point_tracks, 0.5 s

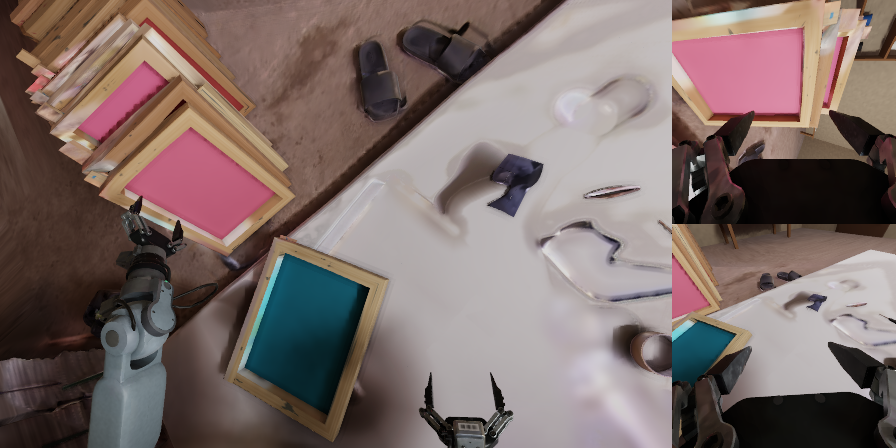R 226 271 652, 13 -70 70, 95 -12 -30, 101. L -391 -33 796, -19 -72 67, -48 -52 -70, 98. Camera 951, -31 -18 -93
0: (468.4, 447.5, 0.568)
1: (426.0, 372.5, 0.670)
2: (496.0, 372.8, 0.634)
10: (152.1, 250.4, 0.716)
11: (137.2, 193.5, 0.755)
12: (181.1, 223.0, 0.838)

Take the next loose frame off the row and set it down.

10: (143.8, 246.2, 0.714)
11: (122.8, 189.9, 0.745)
12: (171.2, 217.5, 0.834)
